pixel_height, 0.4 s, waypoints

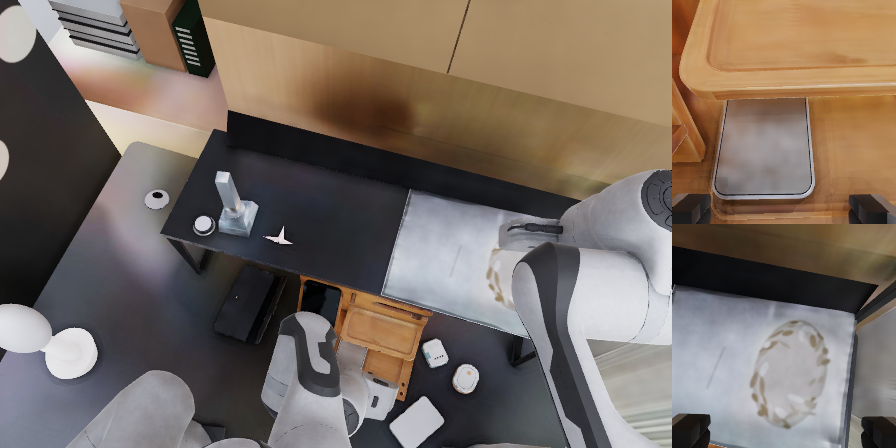R 344 700 296, 2 97 23, 100 0 -10, 78. L 47 1093 180, 13 90 41, 95 1 -32, 70. Camera 1133, 1 90 43, 100 -1 0

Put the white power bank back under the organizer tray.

R556249433500500500501 L382424058487551507507
